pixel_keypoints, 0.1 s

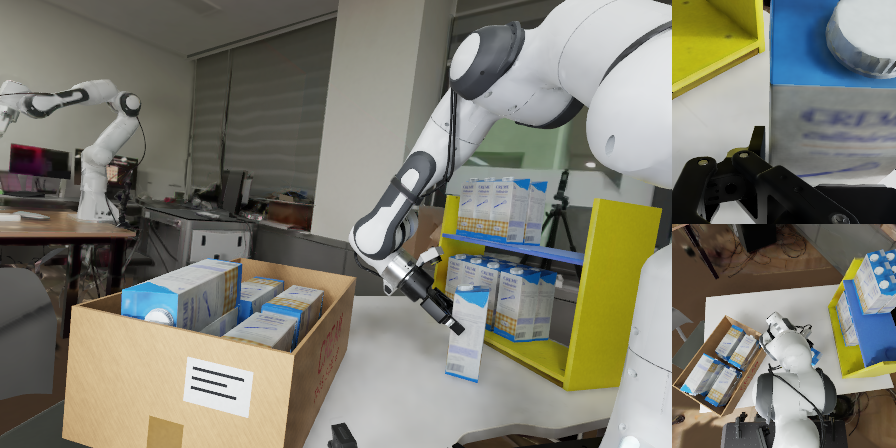R 293 237 815, 70 64 -30, -39 -1 -92, 87. Camera 359, 12 -99 -7

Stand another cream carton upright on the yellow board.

R590603497630651480629664524
